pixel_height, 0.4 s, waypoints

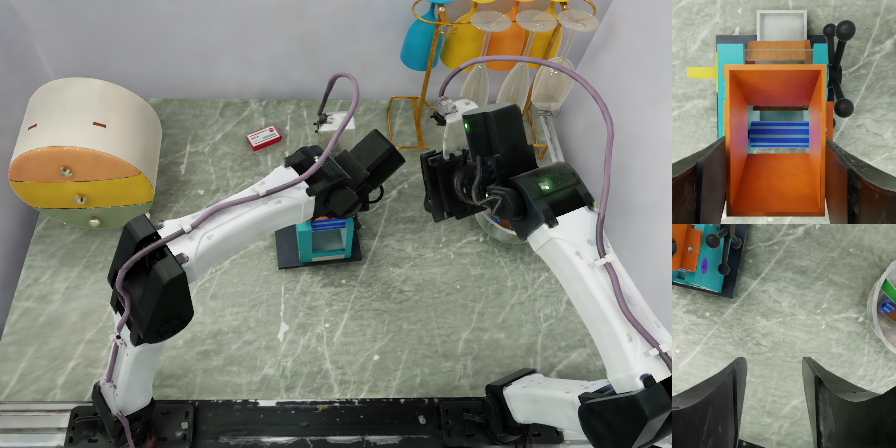R 185 687 468, -26 73 63, 92 0 38, 39. L 11 771 525, -11 69 72, 99 2 13, 60. Camera 960, 3 85 52, 100 -3 0

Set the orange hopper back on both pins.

R442197273500500500499 L328198179501500499459
